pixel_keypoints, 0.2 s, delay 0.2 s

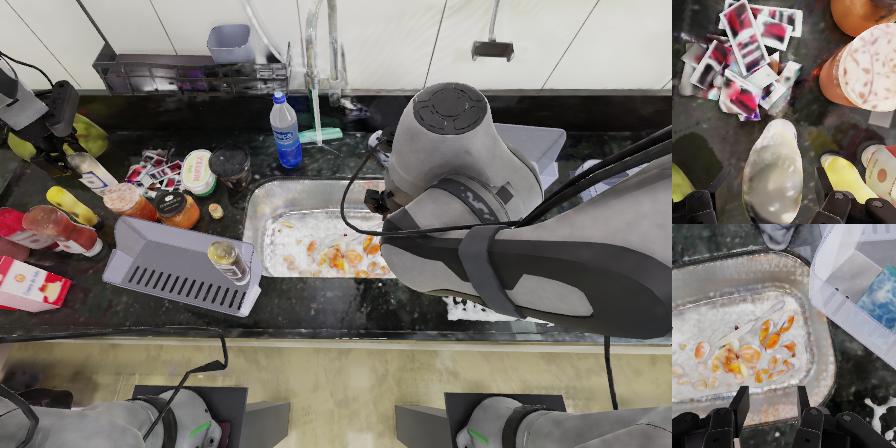R 123 -15 635, 5 28 96, 98 17 -10, 44. L -601 -140 731, 2 48 88, 20 86 -47, 69. Camera 863, -1 -47 -88

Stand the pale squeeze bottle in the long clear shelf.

R570456500543484500577493499 L200353495242432498248391494
